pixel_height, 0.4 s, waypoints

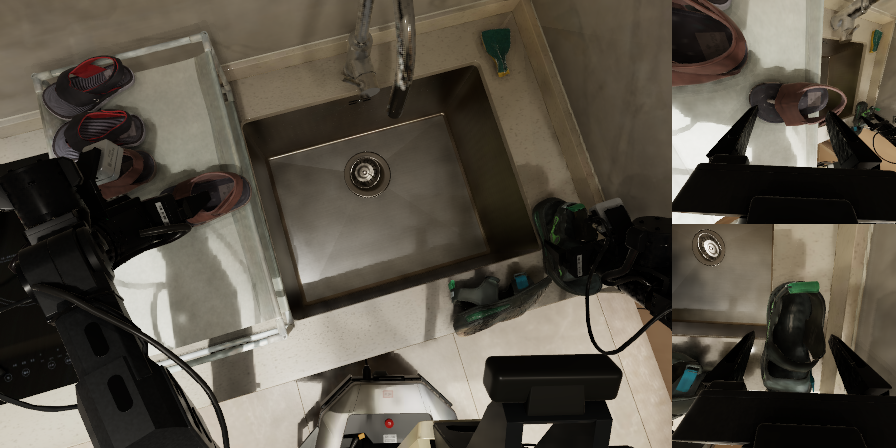R 453 785 93, -11 85 51, 96 -4 28, 94. L -195 605 114, 33 82 48, 89 -43 14, 85. Camera 1054, 3 99 15, 100 -3 0

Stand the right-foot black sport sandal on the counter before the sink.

R575238270500500500501 L163208482505499508509
